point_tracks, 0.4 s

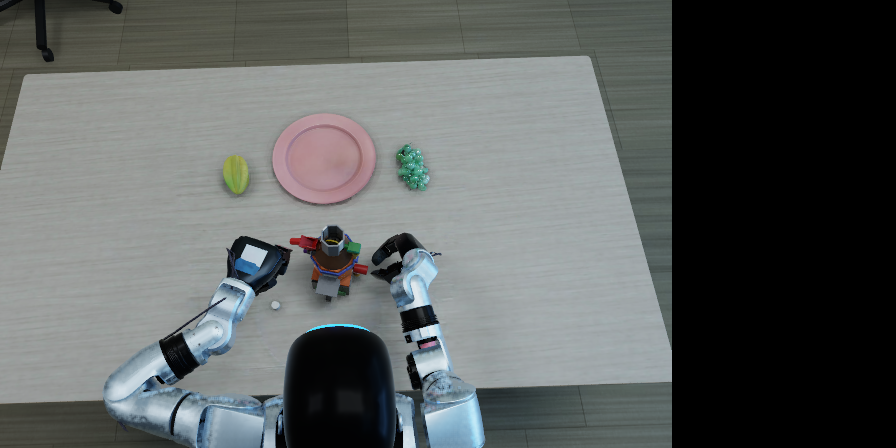R 83 92 1063, -89 22 39, 16 -66 73, 24, tips -52 67 119, -49 97 126, -62 41 42. L -114 93 937, 14 29 95, 57 -80 16, 9, tips 5 80 129, 4 92 126, 45 43 58. Camera 1082, -1 -38 -92
0: (431.2, 256.5, 1.016)
1: (374.8, 275.7, 1.047)
2: (376.8, 260.5, 1.079)
3: (-0.052, 0.067, 0.119)
4: (-0.049, 0.097, 0.126)
5: (-0.062, 0.041, 0.042)
10: (255.7, 260.0, 0.824)
11: (279.0, 268.1, 0.940)
12: (269.7, 280.9, 0.935)
13: (0.005, 0.080, 0.129)
14: (0.004, 0.092, 0.126)
15: (0.045, 0.043, 0.058)

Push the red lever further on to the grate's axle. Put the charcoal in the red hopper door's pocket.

0: (434.2, 256.6, 1.013)
1: (377.3, 276.7, 1.042)
2: (379.8, 259.1, 1.079)
3: (-0.051, 0.068, 0.119)
4: (-0.049, 0.096, 0.126)
10: (265.0, 202.1, 0.869)
11: (307.2, 233.8, 0.952)
12: (302.5, 242.9, 0.945)
